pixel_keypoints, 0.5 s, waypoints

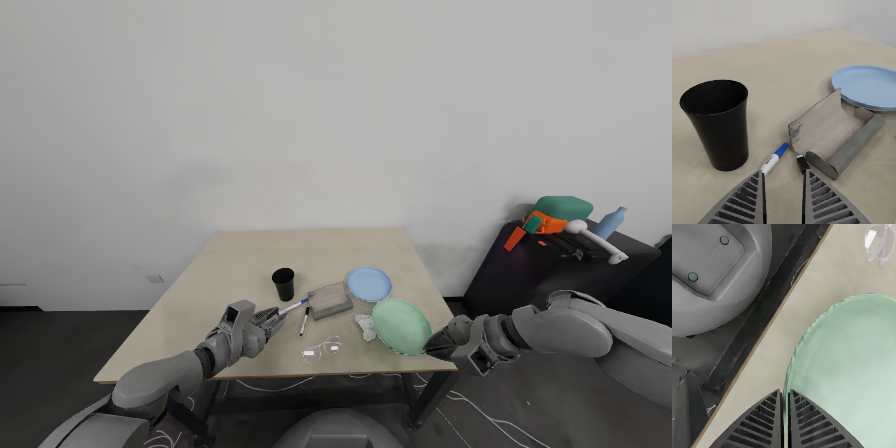R 266 355 551, -33 60 73, -52 -76 39, 4. L -176 282 608, 35 5 93, 91 24 -35, 31. Base. Camera 676, 1 -85 -53

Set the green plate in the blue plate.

R575607735554627702551620693 L415660500452639497437628503 B500500500
